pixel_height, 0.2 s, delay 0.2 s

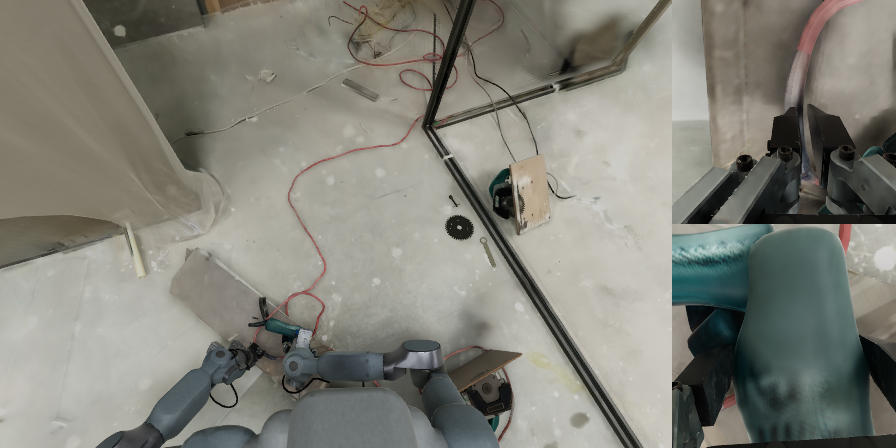R -133 1450 220, -8 95 30, 97 15 -21, 75. L -268 1470 205, 28 93 25, 45 -36 82, 8. Camera 1524, 0 90 45, 100 0 0

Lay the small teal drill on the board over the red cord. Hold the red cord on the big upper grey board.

R300349072499499500526 L264352055500500500492
